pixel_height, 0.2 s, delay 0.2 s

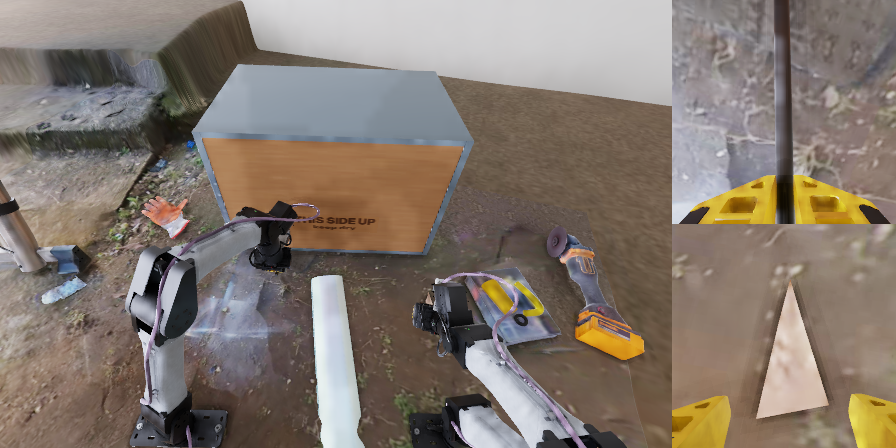R 265 746 351, 8 79 60, 99 2 -17, 62. L -170 726 485, -1 98 17, 100 3 -8, 9. Camera 807, 0 74 67, 100 0 0

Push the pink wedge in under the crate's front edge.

R435316059499501497501 L278267083502500500491
